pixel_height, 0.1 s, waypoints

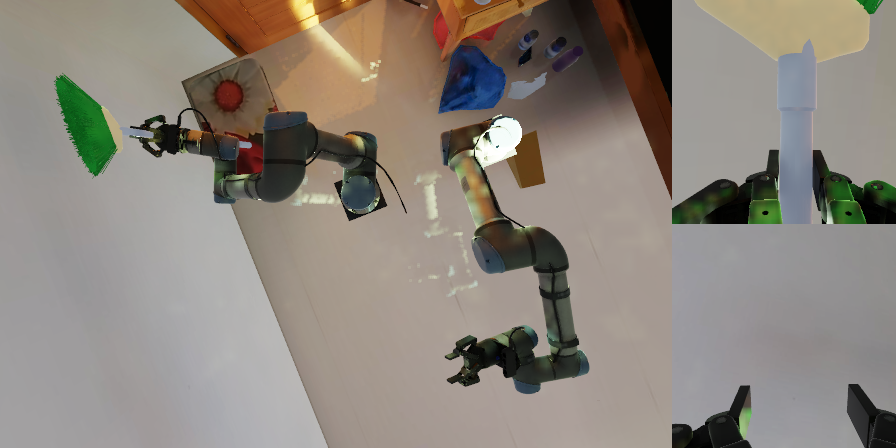R 209 1261 -459, -84 -51 -18, -11 -15 98, 66. L -753 1346 231, -98 -14 15, 17 -12 98, 23. Camera 2140, -9 100 -4, 100 9 0

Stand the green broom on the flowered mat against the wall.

R450369879500500500499 L134133792500500501477
